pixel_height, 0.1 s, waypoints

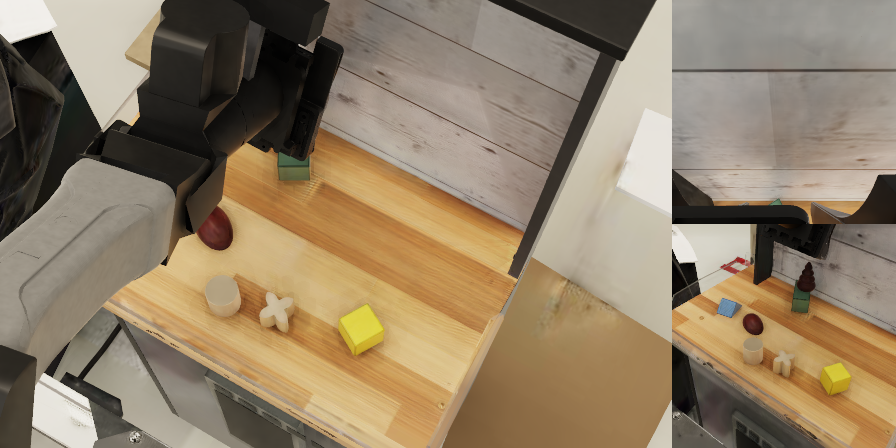R -38 732 456, 43 50 76, 87 1 -50, 54. Camera 841, 0 91 41, 100 0 0

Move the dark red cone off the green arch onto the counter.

R296089108501501500500
